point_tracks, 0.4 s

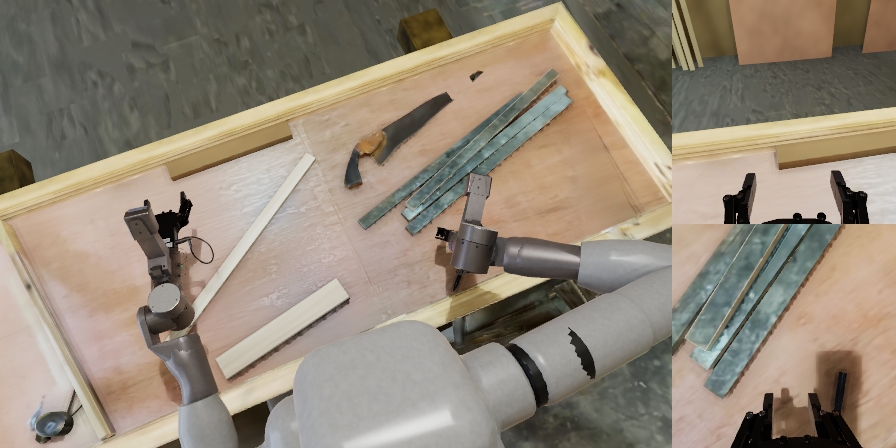R 270 25 1111, 7 -7 99, 96 27 -5, 32. L -369 -48 1031, -21 -79 57, 97 -22 5, 70. Camera 1124, 0 -33 -94
0: (461.5, 240.3, 0.992)
1: (440.9, 231.8, 1.113)
2: (462.6, 237.9, 1.110)
10: (165.9, 247.1, 0.962)
11: (186.0, 196.9, 1.033)
12: (144.7, 206.2, 1.028)

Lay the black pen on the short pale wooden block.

0: (476.5, 260.7, 0.995)
1: (456.5, 256.8, 1.118)
2: (477.4, 265.8, 1.111)
